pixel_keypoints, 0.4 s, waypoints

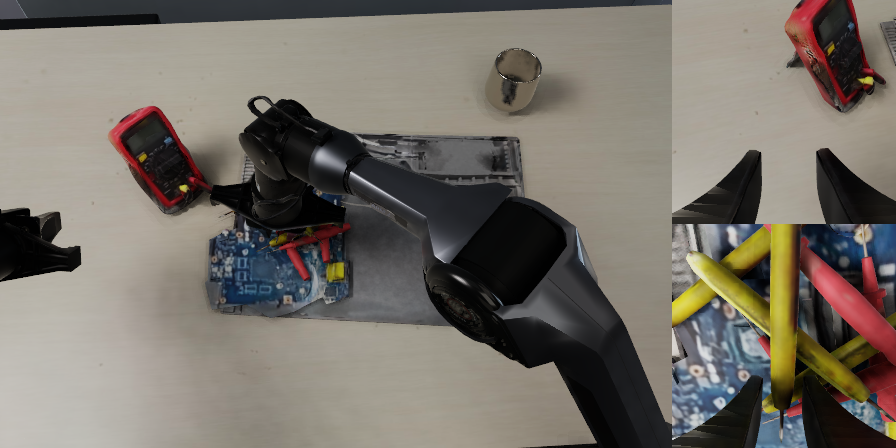R -74 5 759, -5 41 91, 98 19 -2, 22. L -327 -3 621, 11 -33 94, 99 13 -7, 29. Camera 715, 0 -46 -89

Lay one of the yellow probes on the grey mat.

R439445499435506499452509500 L131561500225500500178491500
